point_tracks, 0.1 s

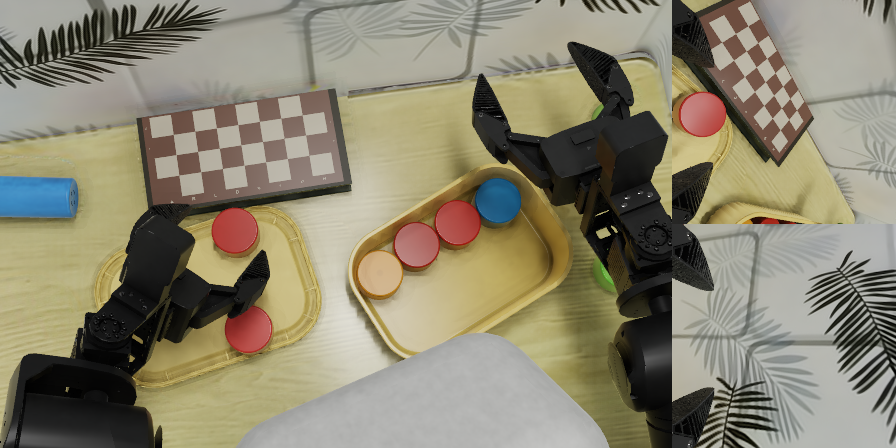R 188 -171 960, -33 -81 48, 94 -34 7, 92. L -119 4 1061, 39 -49 77, 85 51 -10, 91. Camera 1119, 0 -20 -98
0: (575.4, 146.6, 0.902)
1: (470.4, 73.2, 0.956)
2: (573.1, 36.9, 0.963)
10: (172.6, 285.8, 0.968)
11: (271.1, 253.1, 1.055)
12: (187.7, 201.9, 1.067)

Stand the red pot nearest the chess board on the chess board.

0: (556.9, 166.5, 0.903)
1: (446.0, 103.7, 0.960)
2: (544.3, 57.4, 0.968)
10: (174.6, 287.1, 0.978)
11: (267.8, 252.0, 1.066)
12: (193.5, 206.3, 1.077)
